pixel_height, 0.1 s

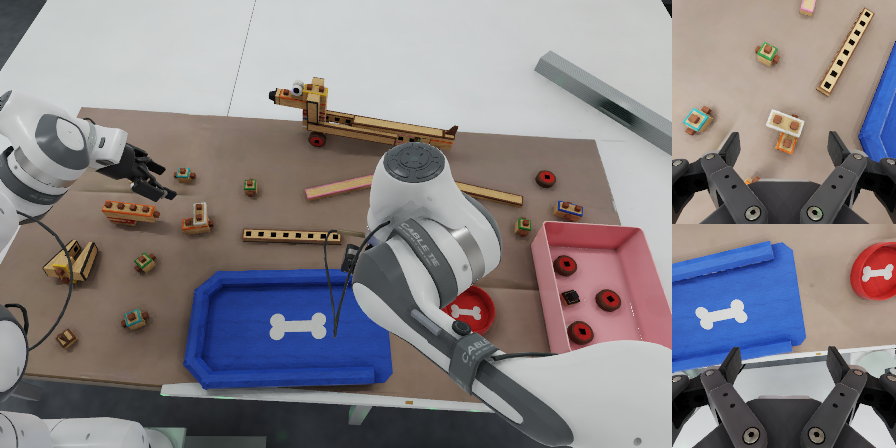R 98 718 304, 0 100 0, 99 0 -17, 87. L -368 802 579, 51 84 17, 48 -12 -87, 88. Camera 975, 2 86 51, 100 -2 0

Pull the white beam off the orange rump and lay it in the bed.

R382283257 L174193140512522488500
